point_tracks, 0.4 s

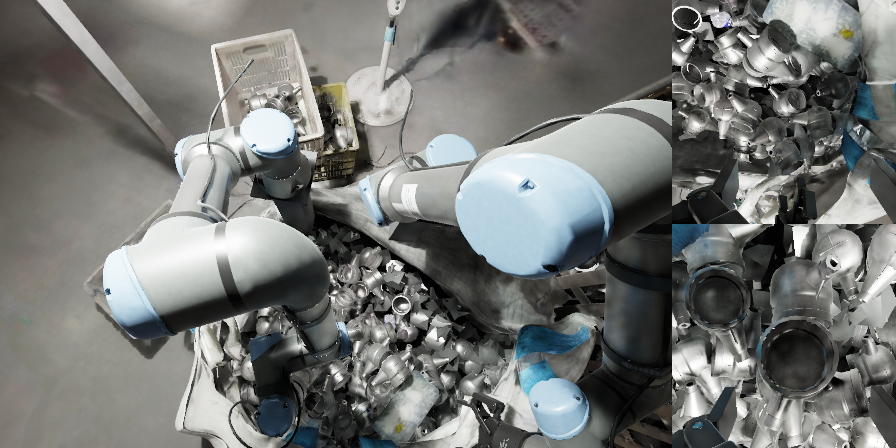R -108 455 946, 4 24 97, -80 -58 17, 87. L 272 443 718, -43 20 88, -15 95 -29, 88. Camera 1542, 0 -28 -96
0: (291.9, 391.1, 0.830)
1: (313.3, 392.5, 0.937)
2: (284.7, 368.2, 0.956)
10: (507.5, 446.2, 0.612)
11: (457.9, 452.2, 0.702)
12: (459.8, 397.5, 0.733)

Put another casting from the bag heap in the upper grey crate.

0: (295.2, 387.1, 0.880)
1: (315.3, 388.0, 0.989)
2: (287.7, 365.3, 1.006)
10: (507.3, 446.1, 0.612)
11: (457.9, 452.1, 0.702)
12: (459.8, 397.5, 0.733)
